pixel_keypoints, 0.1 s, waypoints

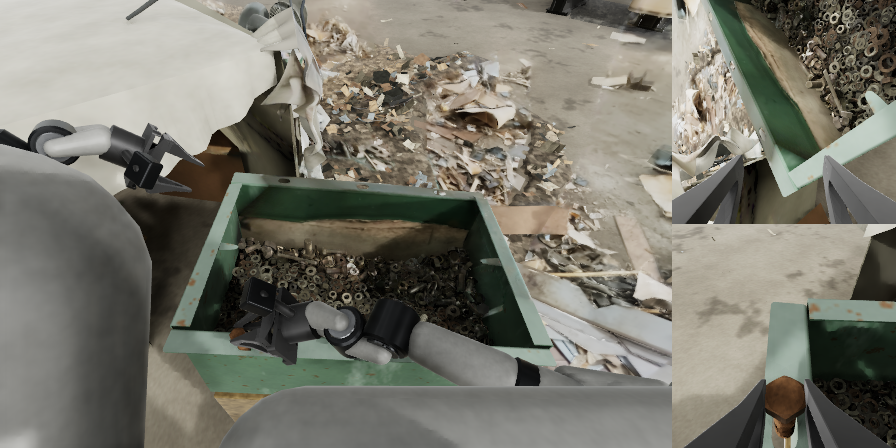R -155 177 535, -92 26 28, 1 -73 68, 24. L -263 -88 603, 68 29 67, -50 86 13, 49. Base. Camera 786, -1 -69 -72

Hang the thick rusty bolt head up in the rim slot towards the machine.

R473649516406676528408659498 L283385500348454501366401500 B500500499
